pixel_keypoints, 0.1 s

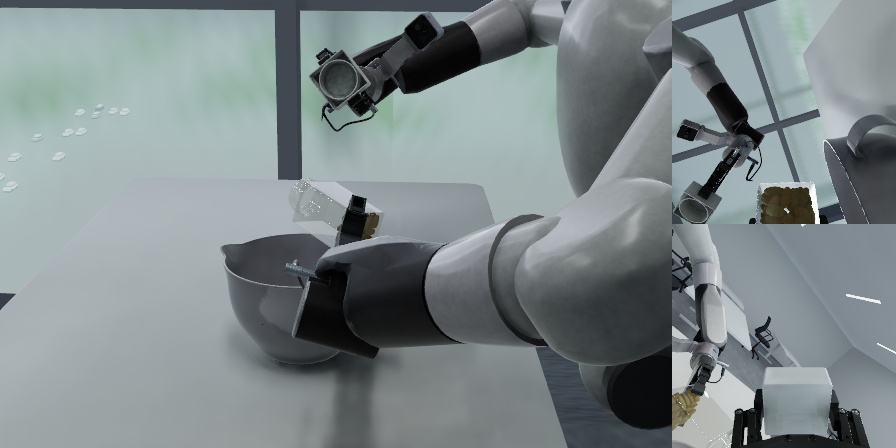R 8 -189 1206, -17 10 -98, -61 -80 3, 57. L 15 9 1112, 5 -32 95, -28 91 32, 57. Camera 568, 0 -95 -32

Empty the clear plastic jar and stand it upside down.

R521300502515307502498275502 L511567501511533495518493506
